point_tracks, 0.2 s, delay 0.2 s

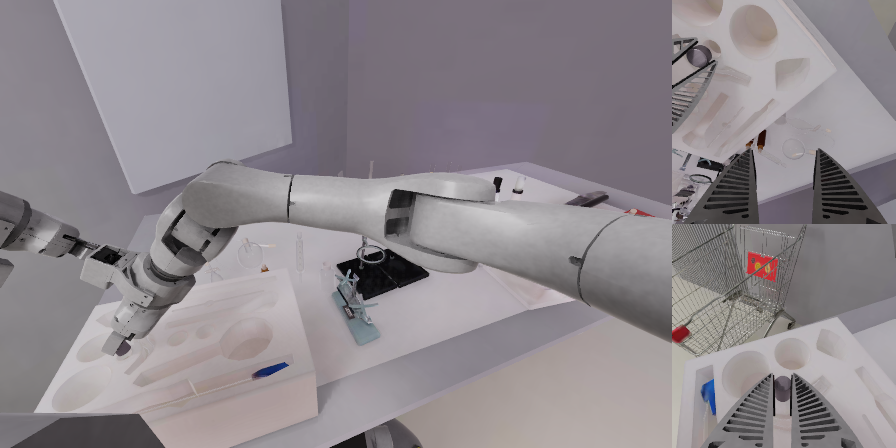R -404 218 499, -65 65 39, 3 -50 87, 21. L -451 79 575, 31 42 86, -87 -25 43, 80. Base. Camera 636, 0 -87 -50
0: (140.3, 308.2, 0.452)
1: (108.0, 352.7, 0.481)
2: (124.4, 333.1, 0.517)
10: (56.1, 240.9, 0.473)
11: (111.5, 254.3, 0.597)
12: (136.3, 268.9, 0.554)
base: (0.000, 0.000, 0.000)

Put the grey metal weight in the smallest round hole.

0: (139.5, 309.0, 0.454)
1: (108.5, 351.9, 0.485)
2: (122.5, 335.1, 0.516)
10: (56.0, 240.8, 0.473)
11: (111.5, 254.3, 0.597)
12: (136.2, 268.8, 0.554)
